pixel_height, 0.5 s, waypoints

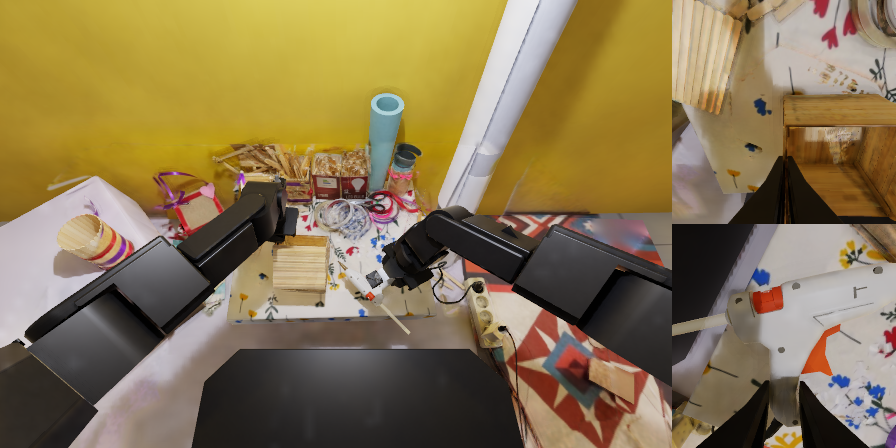R 119 659 235, -24 97 -5, -50 -8 86, 23. L -141 621 319, -1 100 1, 100 1 -7, 4. Base. Camera 721, -1 87 50, 100 1 0

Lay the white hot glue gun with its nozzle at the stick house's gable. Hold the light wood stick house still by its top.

R394280051500498499477 L280240098499500500496 B500500500
